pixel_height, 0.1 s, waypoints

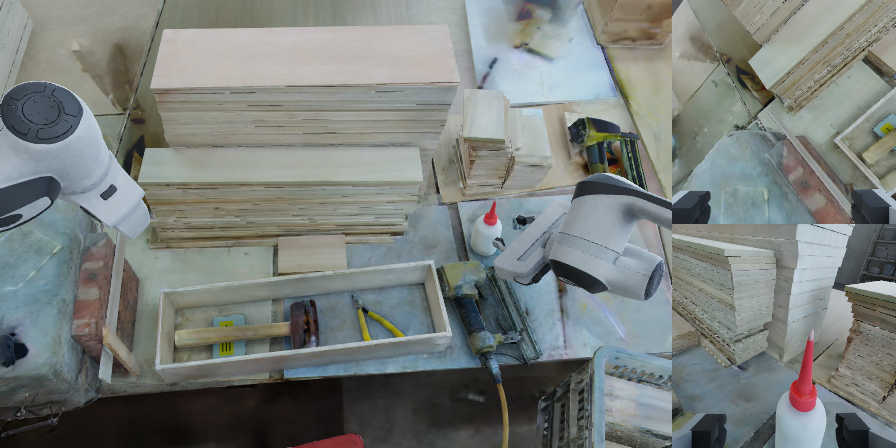R 350 897 571, -54 53 66, 73 -10 68, 61. L -360 630 466, -26 91 32, 76 40 -52, 77. Camera 1059, 0 84 55, 100 0 0

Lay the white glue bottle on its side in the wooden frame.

R516239142504506506516 L092194430499498500501
